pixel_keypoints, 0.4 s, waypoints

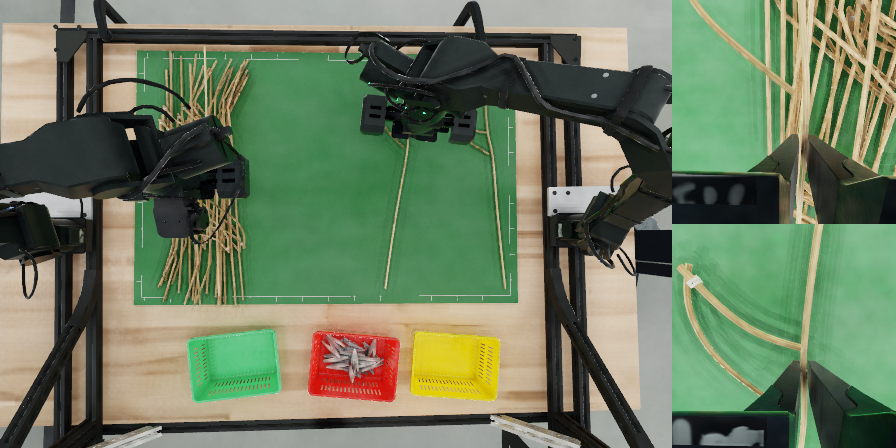R 135 -169 671, 1 3 100, 99 11 -1, 4. L -215 -67 597, 7 0 100, -100 2 7, 4. Camera 703, 3 -3 -100

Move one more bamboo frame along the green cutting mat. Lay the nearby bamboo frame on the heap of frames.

R588332500567364500578366500 L302433521341447516351446517
